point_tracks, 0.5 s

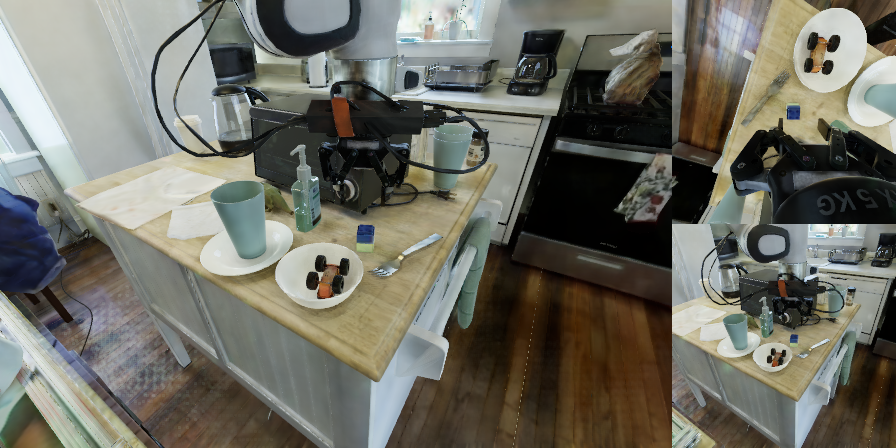R 46 -41 510, 4 83 55, -99 -6 16, 65. Camera 350, -4 -84 -54
0: (363.6, 130.2, 0.444)
1: (387.9, 201.5, 0.503)
2: (338.4, 199.2, 0.517)

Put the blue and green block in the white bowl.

0: (368.1, 135.7, 0.455)
1: (390.7, 205.7, 0.512)
2: (342.5, 202.8, 0.526)
